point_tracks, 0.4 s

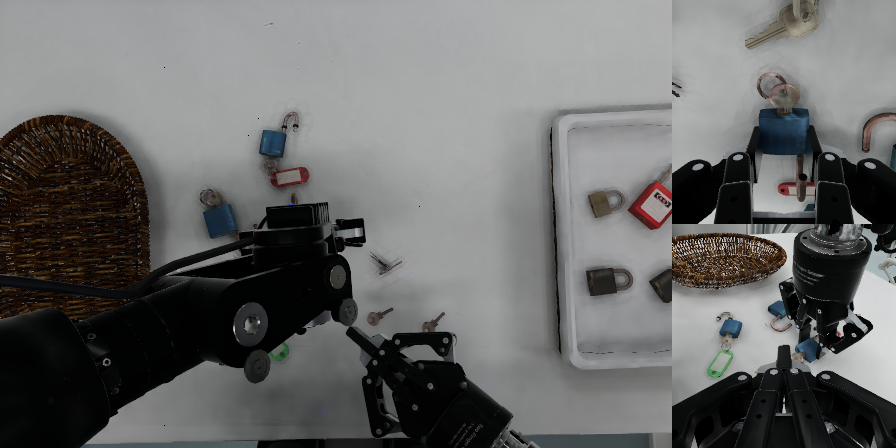R 24 117 582, -72 -55 43, 57 -82 -8, 0. L -33 10 689, 4 -6 100, -99 11 5, 35. Camera 703, -2 -12 -99
0: (453.0, 417.3, 0.531)
1: (353.6, 344.7, 0.583)
2: (364.8, 329.2, 0.581)
10: (298.5, 241.0, 0.569)
11: (286.7, 234.8, 0.690)
12: (331.2, 229.9, 0.688)

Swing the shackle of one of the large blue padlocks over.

0: (452.6, 417.8, 0.531)
1: (353.5, 344.9, 0.583)
2: (364.7, 329.5, 0.582)
10: (297.6, 240.6, 0.559)
11: (300.1, 233.0, 0.679)
12: (316.5, 231.2, 0.678)
